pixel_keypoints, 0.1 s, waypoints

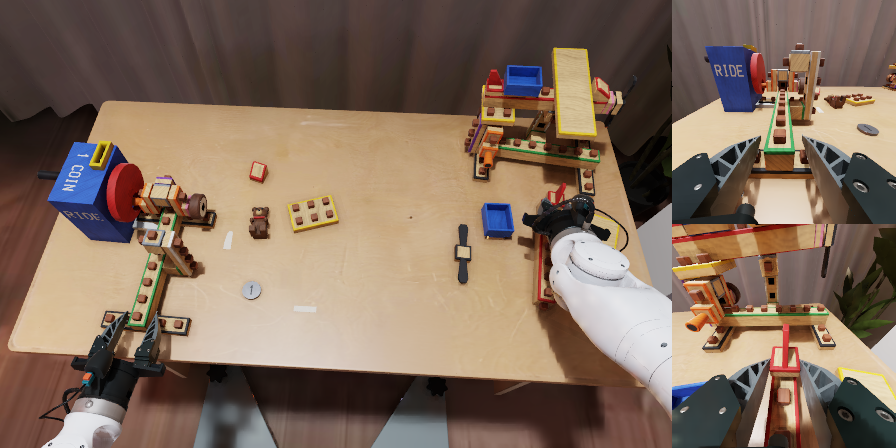R 437 -42 897, 21 -50 84, 97 20 -12, 30. L -350 170 802, 7 -73 68, 100 6 -4, 49. Camera 829, 0 -47 -88

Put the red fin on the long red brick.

R730516502711468500722471504 L277740500325645500284640500
